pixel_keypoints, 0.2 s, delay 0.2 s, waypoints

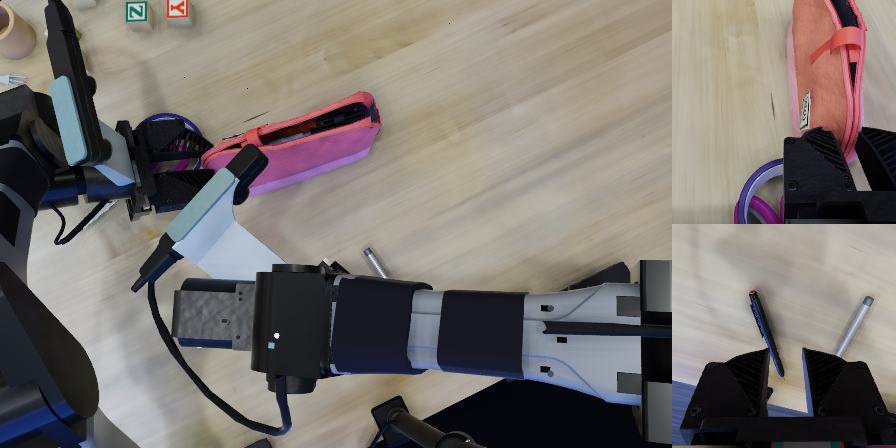R -18 100 671, 4 12 99, 65 -76 7, 31. L -145 -77 718, 86 -18 49, 28 95 -14, 23. Camera 764, 0 -12 -99

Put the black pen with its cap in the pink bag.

R456646552461677540486617542 L279427500384418502379395498
